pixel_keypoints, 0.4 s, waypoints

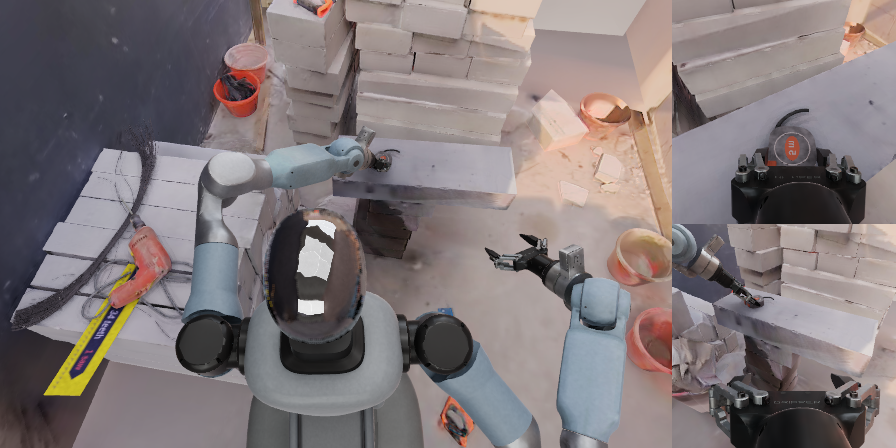R 432 45 1063, -30 -37 88, 93 -34 17, 104. L 154 -211 1370, 44 -9 90, 78 53 -33, 61. Camera 1686, -2 -50 -87

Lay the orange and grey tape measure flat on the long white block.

L533405502557418499533397504
